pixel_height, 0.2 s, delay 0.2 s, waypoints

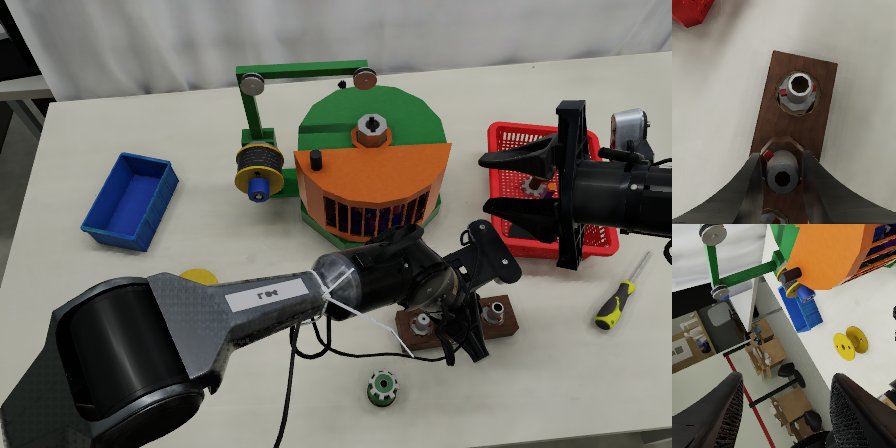R 154 416 292, -80 42 43, 19 85 -49, 45. L 153 629 244, 42 89 17, 39 -1 -92, 17. Camera 716, -2 86 51, 100 2 0

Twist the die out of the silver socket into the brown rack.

R499183300500499500501 L458311074497501505487
